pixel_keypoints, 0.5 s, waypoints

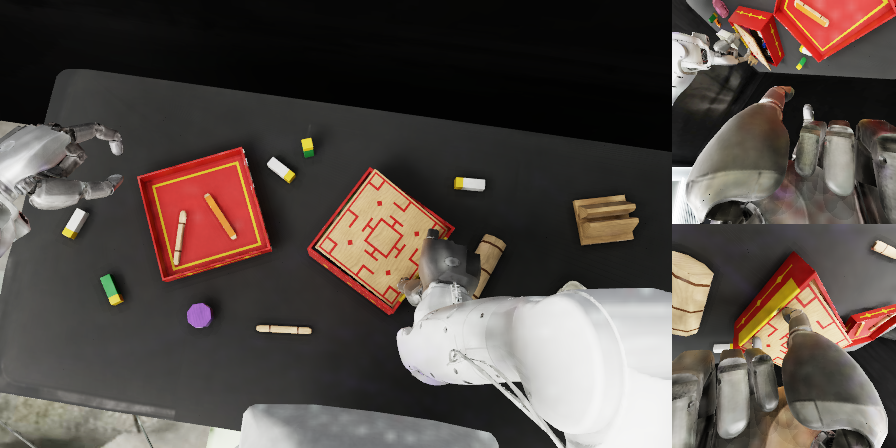R 138 70 951, -7 14 99, -61 78 -16, 57, tips -55 -61 199, -53 -129 199, -26 -77 96, -8 -80 90, 10 -87 79. L -307 -82 820, 64 8 77, -11 -98 19, 29, tips -47 77 194, -46 114 194, -25 79 99, -6 81 93, 14 87 84. Camera 1030, 0 -19 -98

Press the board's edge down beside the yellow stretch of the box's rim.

R603557503598535503570595503t500500500i500500500r500500500 L193390500281386501282440500t500500500i501499500
